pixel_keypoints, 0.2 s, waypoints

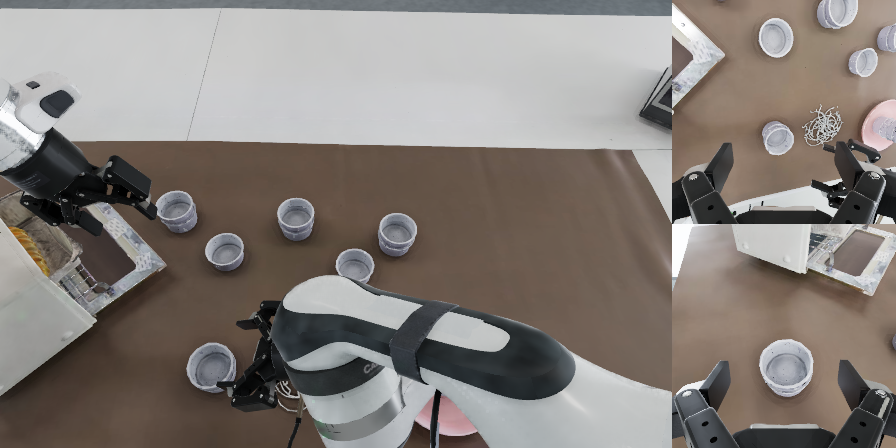R -157 194 639, -82 20 54, 18 -80 57, 88. L -291 -1 601, 32 51 79, 94 -24 -23, 88. Camera 792, 2 -56 -83

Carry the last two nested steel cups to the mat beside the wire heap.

done
